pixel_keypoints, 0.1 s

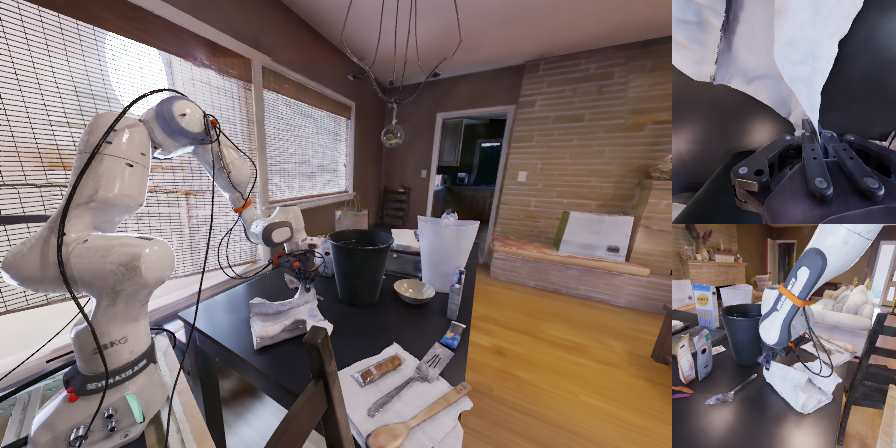R -114 259 932, 18 95 27, -75 -5 66, 7. Camera 544, 1 -97 -23

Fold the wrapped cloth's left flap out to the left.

R463556545473599506470599498
